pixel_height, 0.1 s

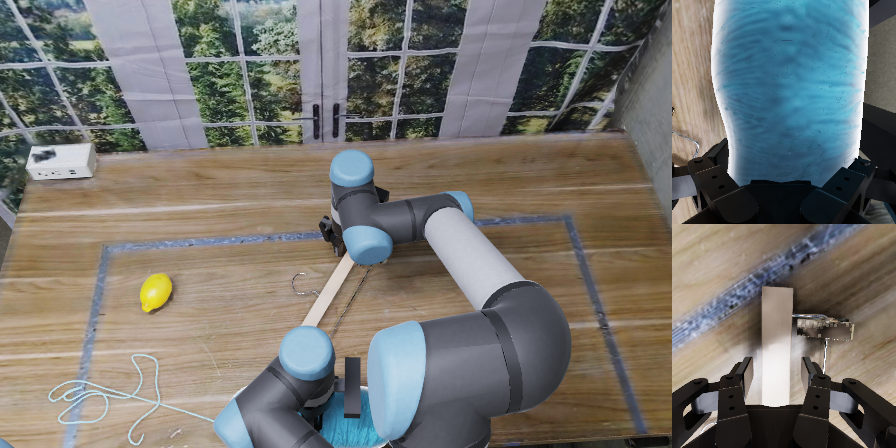R 30 1097 657, 1 100 0, 88 -1 -47, 44. L -39 1076 313, 0 100 -1, -2 -1 -100, 85. Camera 1131, 0 83 56, 100 0 0

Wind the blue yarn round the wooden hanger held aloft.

R350254033500500500501 L314414055500500500460
